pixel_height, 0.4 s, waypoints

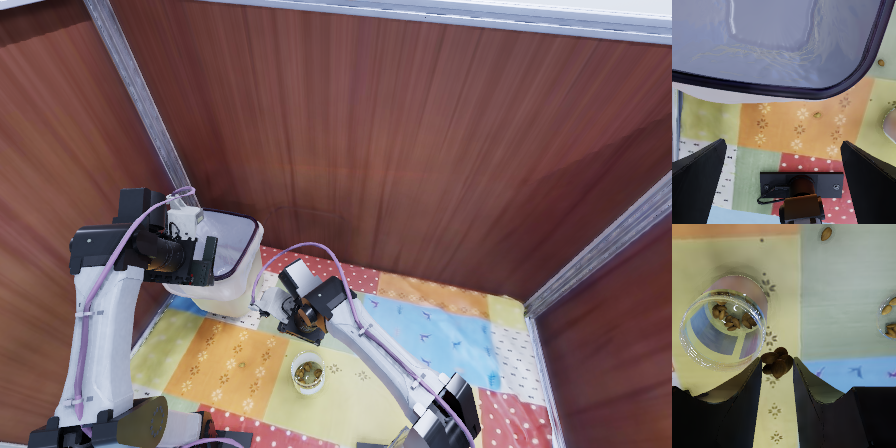R -44 699 271, -34 93 14, 27 -5 96, 23. L -303 559 339, 5 87 49, 100 0 -9, 87. Camera 871, 2 74 67, 100 -3 0

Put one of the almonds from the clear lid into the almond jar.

R304360152494503501477 L191278313
